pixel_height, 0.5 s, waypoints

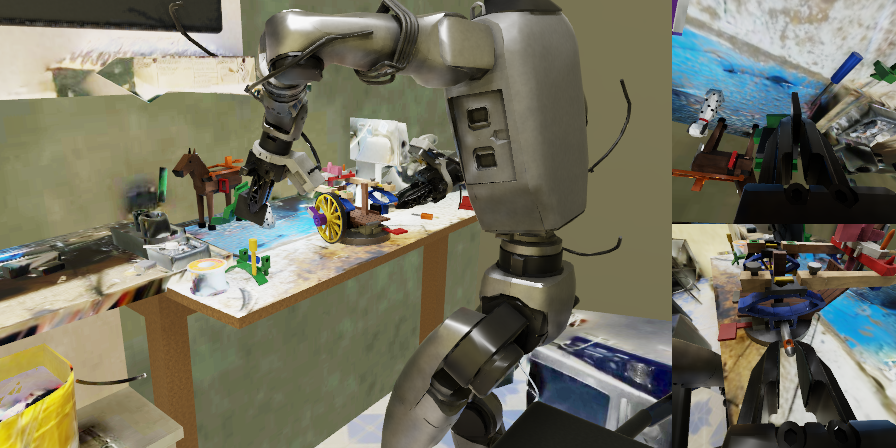R 114 255 973, -83 37 -41, -44 0 90, 13. L -130 226 849, -34 93 16, -31 5 -95, 6. Camera 302, 0 29 96, 100 0 0

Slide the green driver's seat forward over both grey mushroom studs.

R398204047500500500500 L299165144508480434494
